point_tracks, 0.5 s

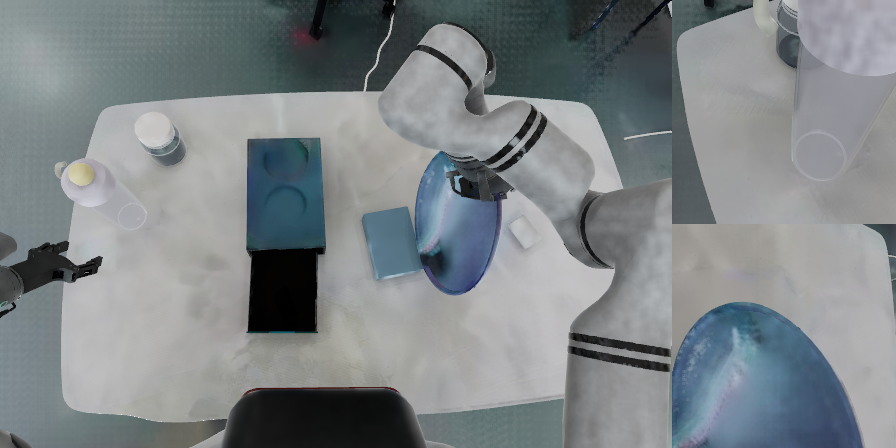R 239 -46 613, 49 23 84, 87 -18 -46, 7. L -463 56 749, 18 -24 95, 92 39 -7, 64. Camera 853, 7 -29 -95
0: (483.1, 164.2, 0.512)
1: (489.5, 194.6, 0.619)
2: (508.5, 190.6, 0.607)
10: (16.4, 279.9, 0.635)
11: (97.8, 264.9, 0.746)
12: (56.9, 246.1, 0.752)

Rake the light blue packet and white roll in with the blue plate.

0: (544.8, 209.6, 0.516)
1: (515.4, 237.5, 0.630)
2: (529.7, 238.5, 0.626)
